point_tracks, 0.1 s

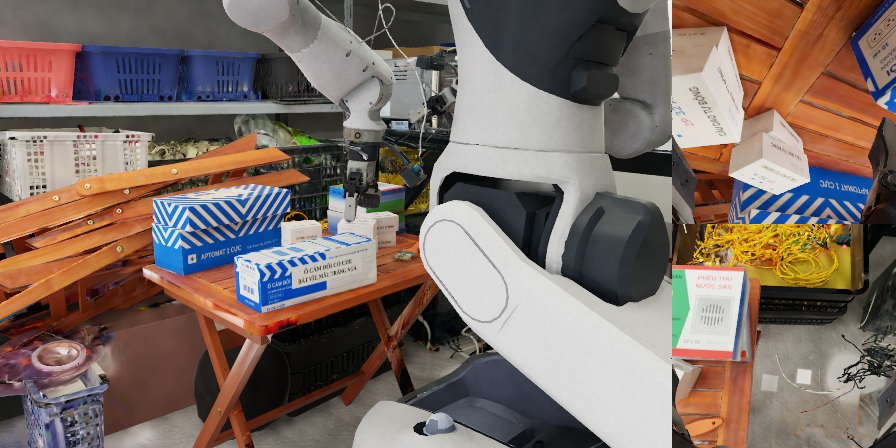R 215 -247 1380, -58 43 70, 71 -16 69, 126. L 44 -15 1128, -6 97 25, -32 22 -92, 111. Camera 334, 0 -97 -22
0: (462.1, 91.5, 1.297)
1: (406.7, 122.2, 1.330)
2: (443.5, 119.8, 1.430)
10: (362.6, 155.2, 1.098)
11: (348.5, 223.4, 1.068)
12: (367.2, 209.7, 1.188)

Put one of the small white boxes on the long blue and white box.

10: (366.7, 152.7, 1.126)
11: (346.4, 218.1, 1.102)
12: (374.4, 206.3, 1.214)
